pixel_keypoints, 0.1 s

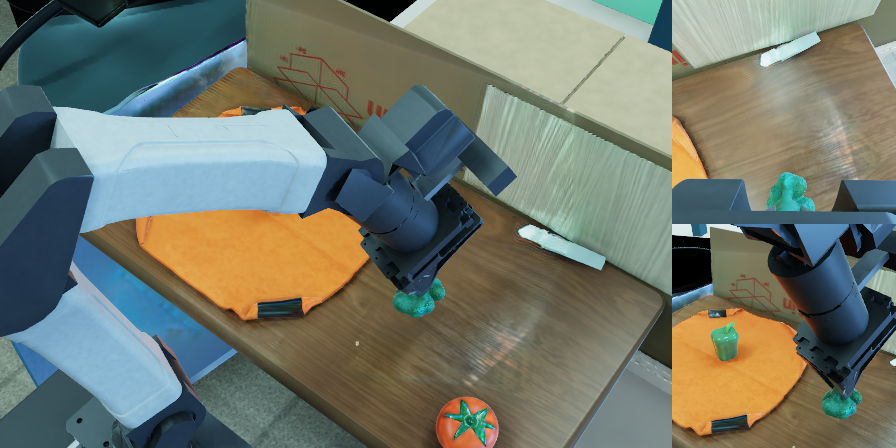R 80 57 837, 48 32 82, 52 65 -55, 18. Camera 759, 0 -64 -77

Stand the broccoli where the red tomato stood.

R526528498574568492585588504
